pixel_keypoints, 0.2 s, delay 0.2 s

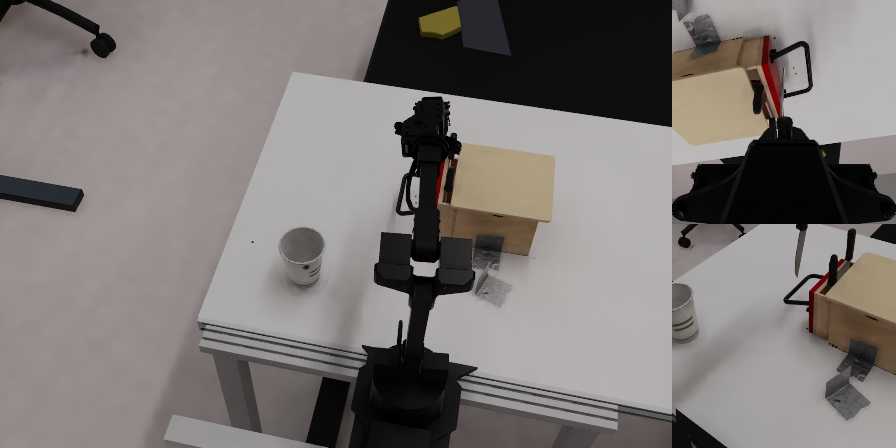R 141 -117 1222, 15 22 97, -92 -33 21, 12. Camera 1118, -1 -62 -79

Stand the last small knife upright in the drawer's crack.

R603356499614387501601382499
